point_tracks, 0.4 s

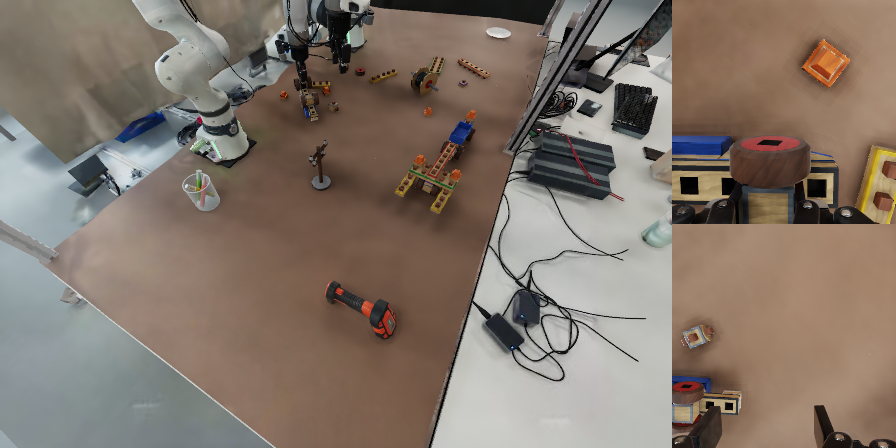R 12 -555 980, 1 56 83, 36 77 -53, 68. L -151 -641 1270, 0 56 83, -27 -80 54, 32. Camera 765, -2 -56 -83
0: (339.3, 27.6, 0.881)
1: (334.9, 60.9, 1.003)
2: (344.1, 72.6, 0.957)
10: (300.0, 55.8, 1.171)
11: (301.7, 80.7, 1.284)
12: (304.0, 86.7, 1.256)

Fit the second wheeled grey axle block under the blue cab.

0: (339.3, 27.6, 0.881)
1: (335.0, 60.9, 1.003)
2: (344.1, 72.5, 0.957)
10: (300.2, 54.8, 1.171)
11: (302.9, 81.6, 1.276)
12: (303.8, 83.9, 1.265)
